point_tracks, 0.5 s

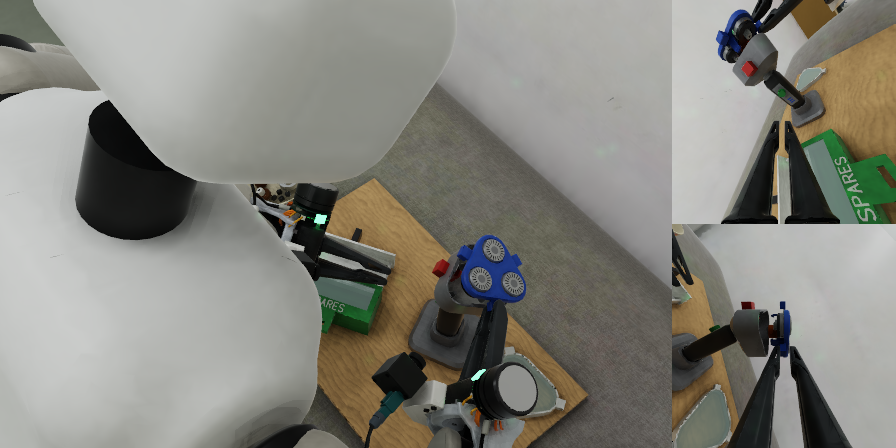R 144 85 740, 21 -86 46, 42 -35 -84, 7. L 44 53 849, 95 31 5, -31 92 24, 0. Camera 819, 0 -56 -83
0: (473.0, 442.1, 0.684)
1: (481.7, 318.9, 0.751)
2: (498.5, 311.5, 0.728)
10: (270.8, 238.7, 0.843)
11: (374.4, 281.5, 0.852)
12: (380.5, 264.6, 0.847)

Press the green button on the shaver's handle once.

0: (471.5, 443.9, 0.690)
1: (480.0, 319.2, 0.753)
2: (491.9, 313.9, 0.736)
10: (270.8, 238.7, 0.843)
11: (374.5, 281.5, 0.852)
12: (380.5, 264.7, 0.847)
